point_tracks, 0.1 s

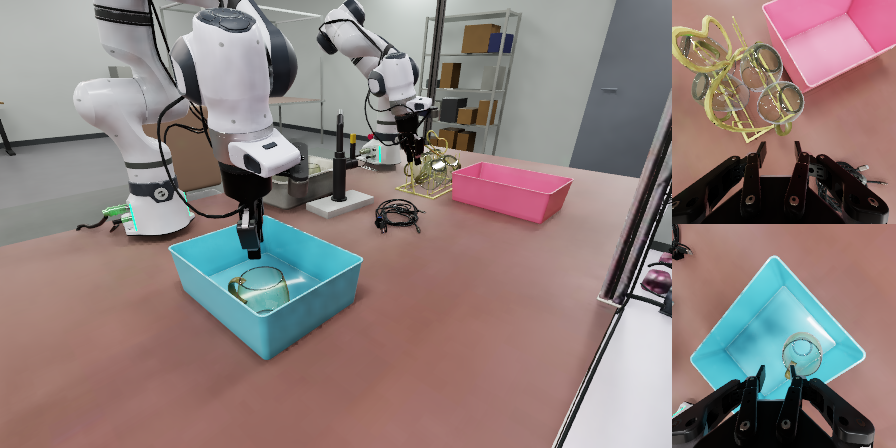R -143 37 612, -4 81 58, 10 58 -81, 43. L 276 -226 1228, 27 85 45, 30 37 -88, 46. Camera 429, 1 -91 -40
0: (248.0, 185.6, 0.542)
1: (256.8, 234.2, 0.637)
2: (253.7, 256.8, 0.586)
10: (407.8, 127.5, 1.173)
11: (418.4, 162.5, 1.199)
12: (409.1, 158.6, 1.256)

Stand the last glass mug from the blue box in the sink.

0: (254.1, 190.3, 0.537)
1: (263.3, 236.6, 0.635)
2: (260.4, 260.6, 0.585)
10: (407.9, 127.5, 1.173)
11: (418.5, 162.4, 1.199)
12: (409.2, 158.5, 1.257)
